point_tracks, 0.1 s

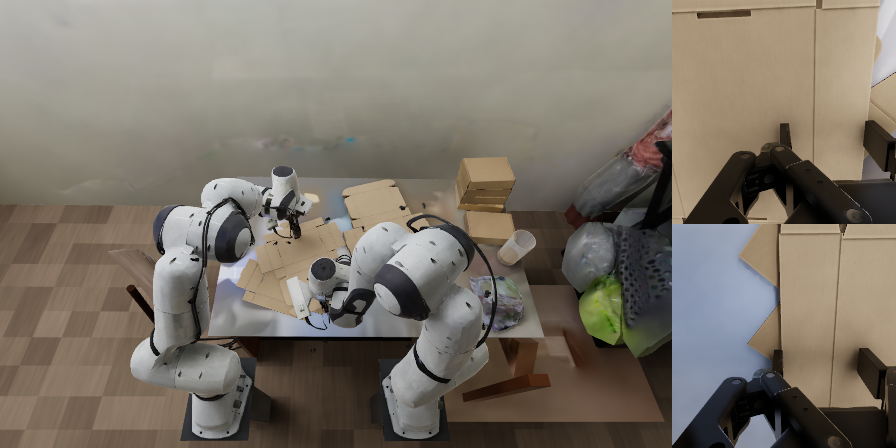R -53 273 1276, -6 43 90, -37 -85 38, 61. L -169 29 1420, 1 59 81, -37 -75 55, 60. Camera 1247, 2 -52 -86
0: (322.2, 290.1, 1.168)
1: (325.3, 309.0, 1.261)
2: (317.6, 288.4, 1.291)
10: (291.2, 212.9, 1.323)
11: (291.7, 223.7, 1.442)
12: (297.6, 238.6, 1.398)

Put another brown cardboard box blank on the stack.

0: (321.2, 289.2, 1.167)
1: (324.1, 307.9, 1.260)
2: (316.5, 287.6, 1.290)
10: (291.2, 213.2, 1.319)
11: (291.7, 224.3, 1.437)
12: (297.5, 239.2, 1.392)
